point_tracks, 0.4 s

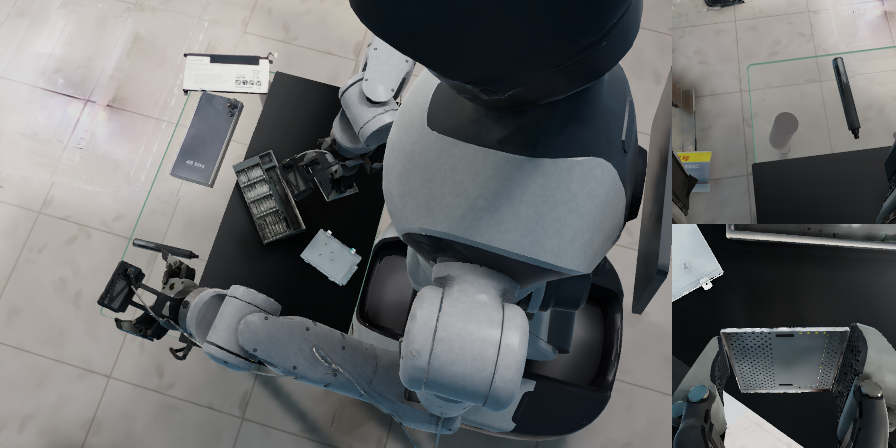R -24 -84 1099, -33 41 85, -46 -86 24, 72. L -314 107 920, -77 -14 63, 38 -88 27, 121. Camera 1128, 0 -28 -96
0: (345.0, 149.0, 0.996)
1: (334.7, 201.1, 1.088)
2: (313.4, 161.5, 1.109)
10: (188.0, 306.3, 0.845)
11: (164.0, 251.1, 0.939)
12: (123.1, 329.7, 0.901)

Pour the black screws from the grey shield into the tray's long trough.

0: (339.9, 157.4, 1.000)
1: (342.6, 201.8, 1.102)
2: (322.3, 167.0, 1.122)
